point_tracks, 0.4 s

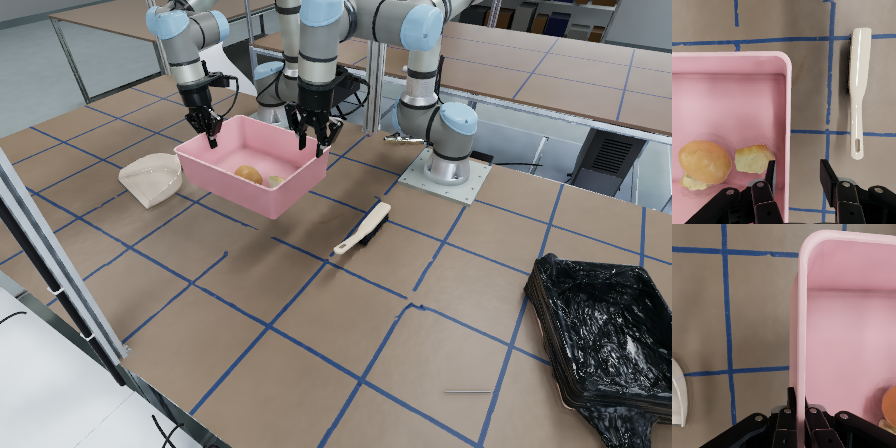R -344 -224 1094, 13 80 58, 84 23 -50, 4. L -58 -174 910, -11 71 70, 85 43 -31, 45. Camera 763, 0 -76 -65
0: (198.1, 100.9, 1.024)
1: (209.4, 142.9, 1.100)
2: (215.4, 144.0, 1.088)
10: (314.8, 100.7, 0.826)
11: (322.8, 154.0, 0.900)
12: (299.6, 143.5, 0.920)

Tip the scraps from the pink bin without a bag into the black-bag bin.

0: (200.5, 100.6, 1.021)
1: (212.3, 142.8, 1.096)
2: (217.4, 143.6, 1.086)
10: (314.8, 100.7, 0.826)
11: (322.8, 154.1, 0.900)
12: (299.5, 143.5, 0.920)
